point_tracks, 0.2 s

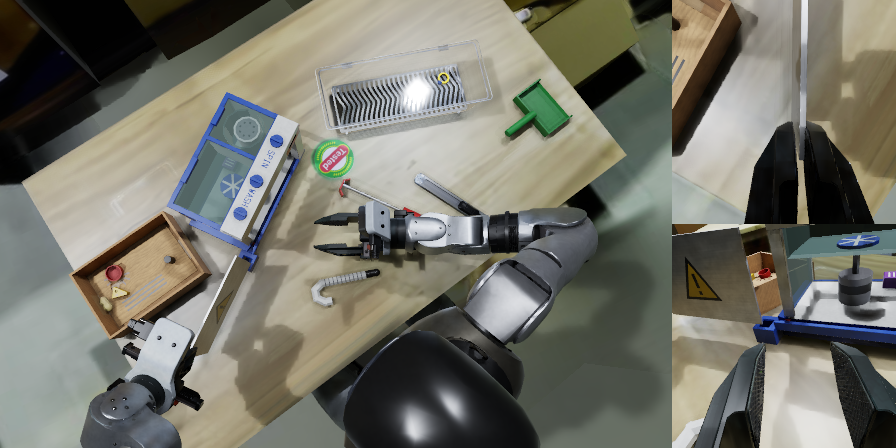R -23 18 759, -100 1 9, 2 -95 31, 35. L -206 179 687, 19 -21 96, 91 40 -10, 3. Camera 835, 0 -16 -99
0: (397.8, 235.0, 0.748)
1: (320.8, 252.3, 0.751)
2: (321.8, 219.1, 0.768)
10: (143.2, 395.9, 0.572)
11: (198.9, 352.8, 0.685)
12: (184.7, 346.0, 0.688)

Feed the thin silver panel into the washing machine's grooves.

0: (397.8, 235.0, 0.748)
1: (320.8, 252.7, 0.750)
2: (321.8, 218.8, 0.768)
10: (140.1, 395.9, 0.566)
11: (194.1, 350.0, 0.680)
12: (181.5, 344.1, 0.681)
